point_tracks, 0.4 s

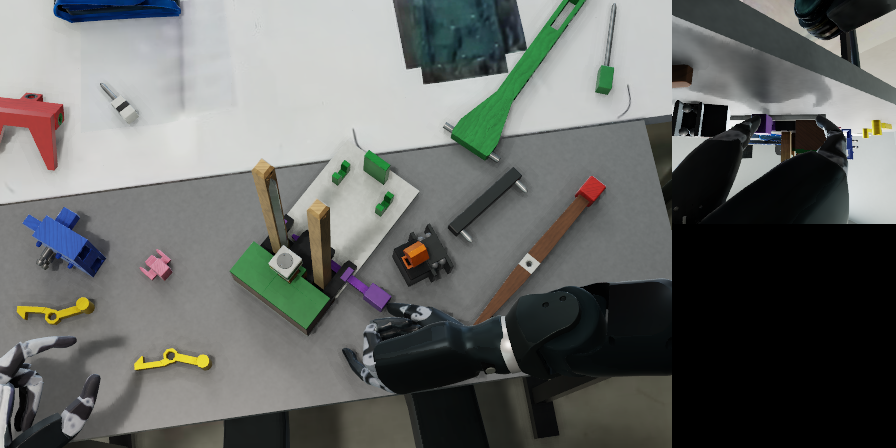R 42 114 1005, -54 -41 74, -73 66 -17, 58, tips 20 83 175, 23 158 190, 2 93 123, -16 98 125, -34 101 121. L -237 130 861, 83 -51 24, -43 -84 -32, 35, tips 12 89 170, 14 143 182, 20 94 118, 37 92 111, 53 94 119. Camera 1018, 0 -27 -96
0: (443.4, 388.5, 0.917)
1: (400.1, 304.9, 1.012)
2: (348.1, 353.9, 0.998)
3: (0.020, 0.083, 0.175)
4: (0.023, 0.158, 0.190)
5: (0.002, 0.093, 0.123)
6: (-0.016, 0.098, 0.125)
7: (-0.034, 0.101, 0.121)
10: (-37.6, 436.1, 0.832)
11: (65.7, 339.5, 0.852)
12: (96.2, 386.3, 0.870)
13: (0.012, 0.089, 0.170)
14: (0.014, 0.143, 0.182)
15: (0.020, 0.094, 0.118)
16: (0.037, 0.092, 0.111)
17: (0.053, 0.094, 0.119)

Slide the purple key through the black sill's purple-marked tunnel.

0: (433.2, 381.5, 0.917)
1: (391.9, 296.7, 1.012)
2: (336.9, 348.2, 0.998)
3: (0.020, 0.084, 0.175)
10: (-37.5, 436.1, 0.832)
11: (64.9, 338.1, 0.852)
12: (97.1, 387.6, 0.870)
13: (0.012, 0.090, 0.170)
